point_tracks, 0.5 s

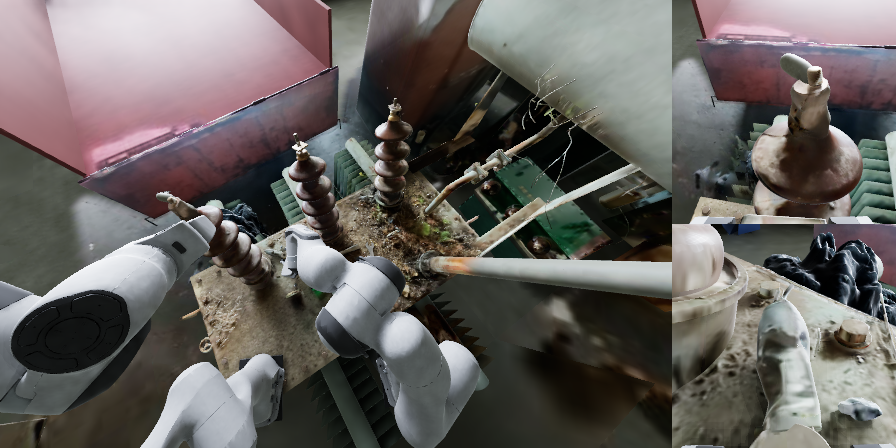R -245 150 968, -78 9 62, 21 -90 38, 47. L -355 47 429, -43 -18 88, 76 -60 25, 36. Camera 962, 0 -39 -92
0: (301.8, 255.4, 0.893)
1: (283.0, 261.9, 0.955)
2: (287.2, 248.5, 0.981)
10: (147.8, 266.6, 0.323)
11: (182.4, 238.0, 0.436)
12: (156.9, 254.4, 0.422)

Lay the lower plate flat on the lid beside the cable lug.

0: (303.0, 253.0, 0.820)
1: (282.0, 261.7, 0.879)
2: (287.7, 244.2, 0.910)
10: (147.8, 266.5, 0.323)
11: (180.2, 239.5, 0.435)
12: (159.5, 252.8, 0.423)
